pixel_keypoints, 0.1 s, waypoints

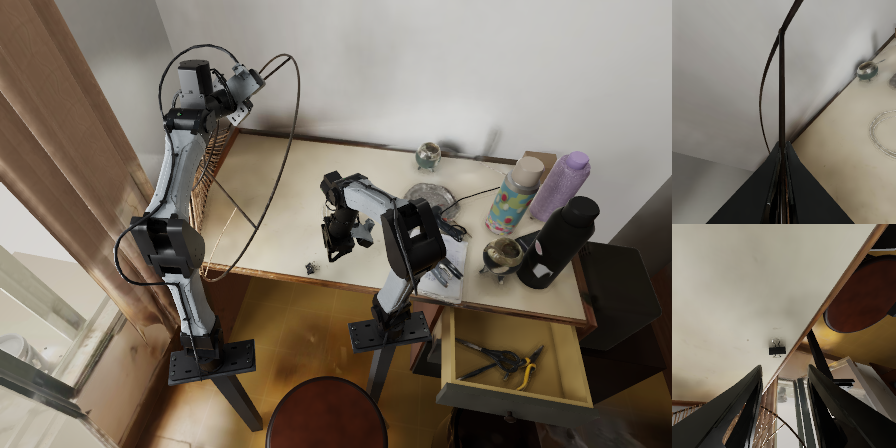R -15 76 1069, -26 68 69, 23 74 -64, 47. L -212 -326 947, 43 -51 75, 62 77 16, 6. Camera 969, 0 -63 -78

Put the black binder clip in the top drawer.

R498497509481525508487556504 L383324502417309501412300503
